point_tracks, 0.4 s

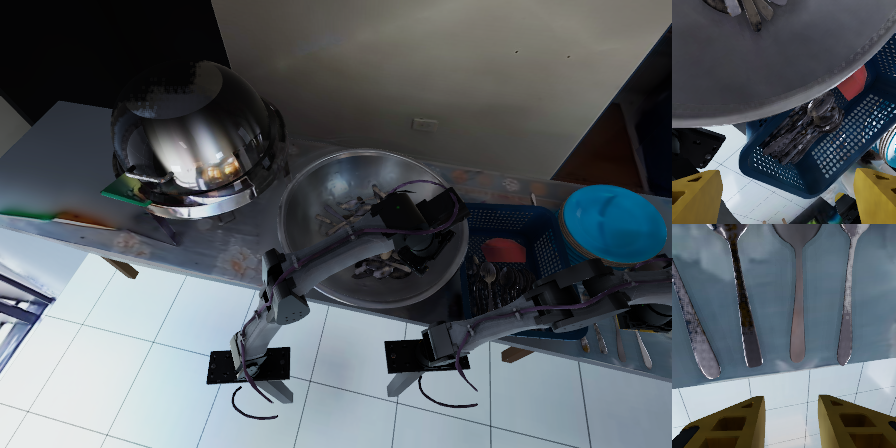R 722 246 829, 23 58 78, 95 4 -31, 23. L 216 63 775, 43 29 86, 61 -79 -4, 63. Camera 961, -2 -54 -84
0: (659.1, 306.2, 0.735)
1: (623.5, 324.6, 0.836)
2: (645.2, 326.9, 0.822)
10: (420.1, 238.7, 0.672)
11: (442.8, 237.5, 0.773)
12: (420.2, 266.4, 0.776)

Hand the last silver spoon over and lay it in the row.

0: (660.9, 305.7, 0.732)
1: (625.3, 322.4, 0.835)
2: (647.8, 324.6, 0.821)
10: (420.1, 238.8, 0.672)
11: (442.9, 237.4, 0.774)
12: (420.0, 266.6, 0.777)
